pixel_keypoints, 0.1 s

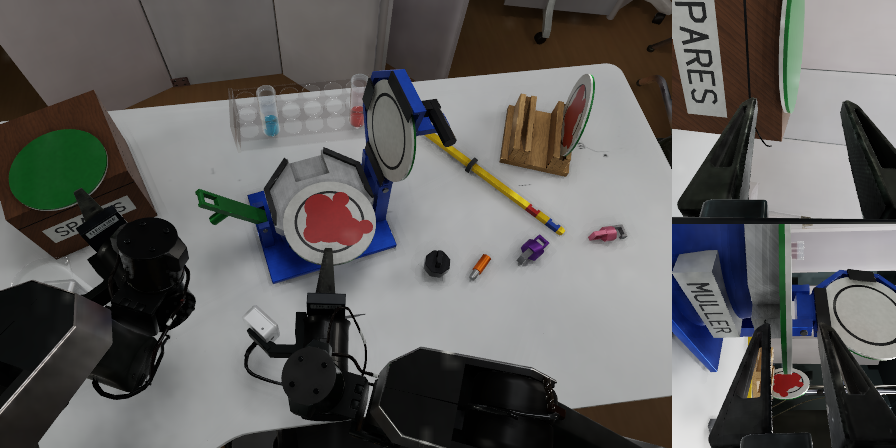R -11 53 671, 3 -88 48, 1 -48 -88, 27. L -309 -16 641, -66 -58 47, -10 -55 -83, 52. Camera 721, 0 -45 -89

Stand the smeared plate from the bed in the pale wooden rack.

R489682507493560504493540510 L285567485230447490263503498
